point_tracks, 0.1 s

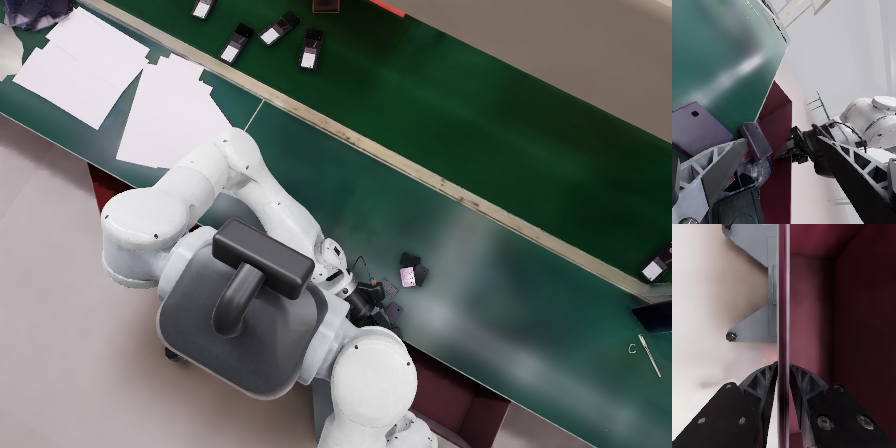R 132 463 1138, -10 7 99, 48 -87 11, 11. L 120 280 1049, 63 76 15, -22 36 -90, 80. Camera 1126, 0 -18 -98
0: (397.0, 417.6, 1.019)
1: (383.5, 405.7, 1.136)
2: (389.0, 395.0, 1.139)
10: (354.5, 303.3, 1.031)
11: (382.9, 352.7, 1.004)
12: (387.9, 327.8, 1.094)

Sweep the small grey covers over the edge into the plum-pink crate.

0: (397.0, 417.6, 1.019)
1: (384.4, 403.8, 1.137)
2: (388.0, 396.9, 1.139)
10: (353.0, 310.7, 1.028)
11: (375.4, 363.5, 1.001)
12: (382.9, 338.5, 1.091)
